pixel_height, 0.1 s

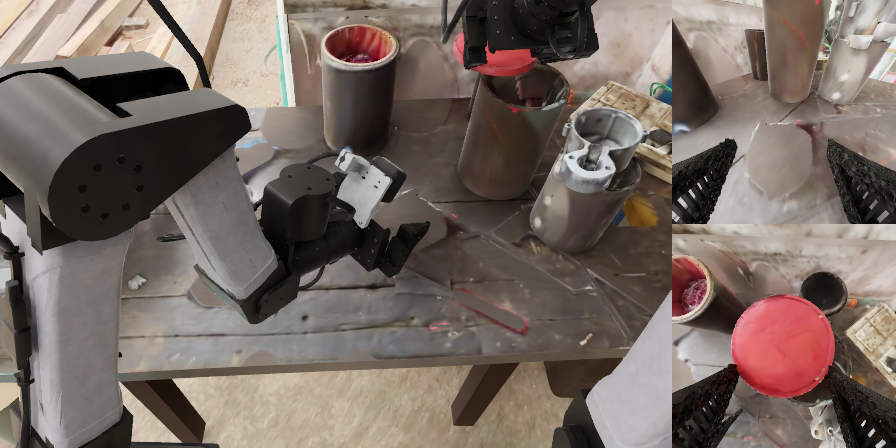R 201 335 518, -4 85 52, 100 0 8, 92. L 73 493 411, 73 30 61, 64 -3 -76, 93. Camera 548, -1 79 62, 100 1 0

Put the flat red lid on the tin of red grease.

R505046233506501500496 L377186097507489495501
